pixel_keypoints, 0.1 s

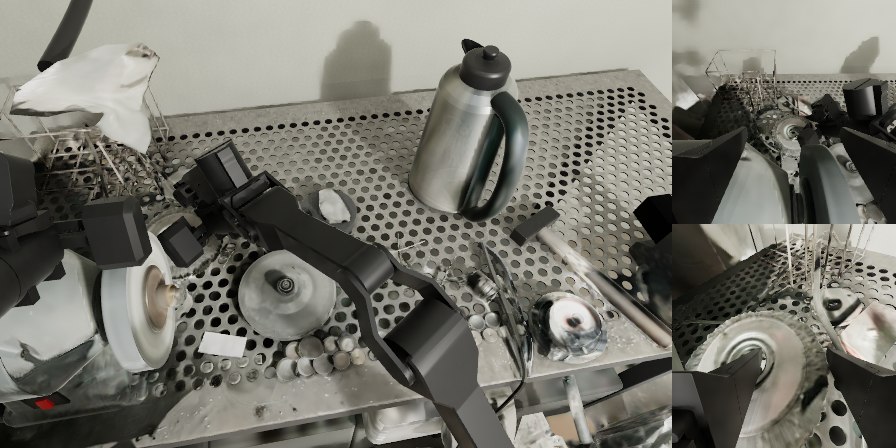R -243 -6 714, -71 6 70, 54 -60 59, 56. L -273 -8 432, -11 -36 93, 99 -12 7, 86. Camera 666, 1 -57 -82

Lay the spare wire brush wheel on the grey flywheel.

R398488499353505516369486483 L166567499291480499186497499
